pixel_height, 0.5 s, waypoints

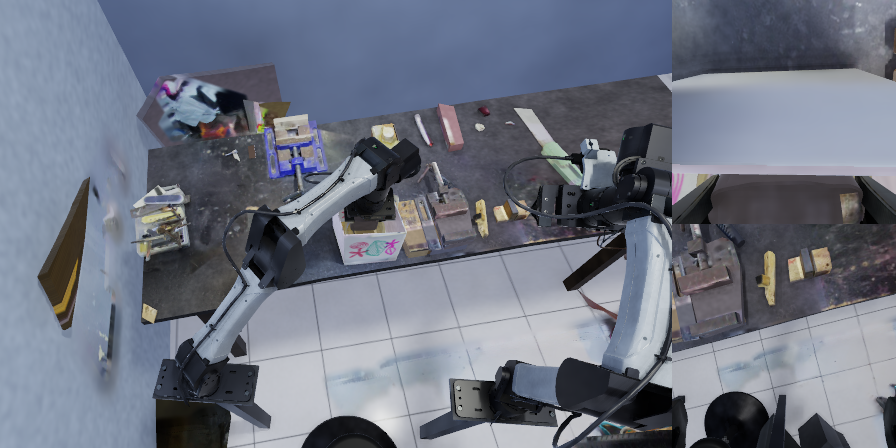R 403 616 391, 1 88 48, 100 3 -7, 98. L 69 821 505, -6 99 14, 100 5 6, 64. Camera 927, 0 86 51, 100 0 0

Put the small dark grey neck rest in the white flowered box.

R564211311500500500501 L365218105500500500515
